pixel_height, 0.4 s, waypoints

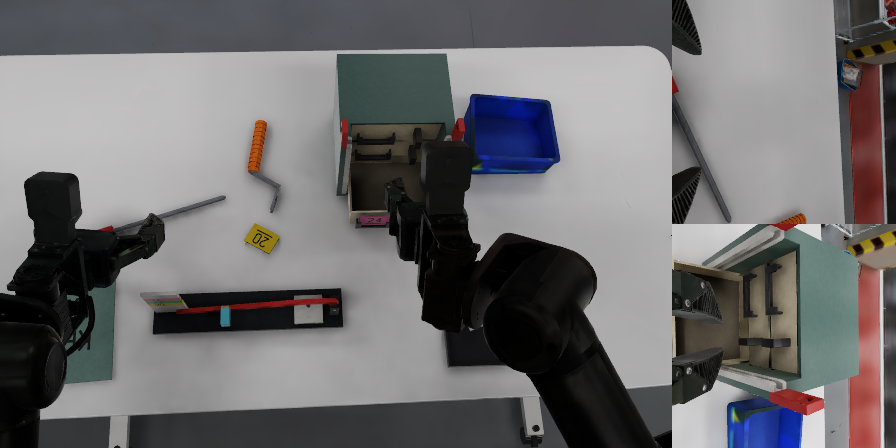R 134 759 376, -2 64 77, 100 -1 3, 23. L -277 812 352, 4 66 75, 100 0 -6, 96. Camera 858, 3 92 38, 100 -4 0

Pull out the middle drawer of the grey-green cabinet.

R418171108500500501499
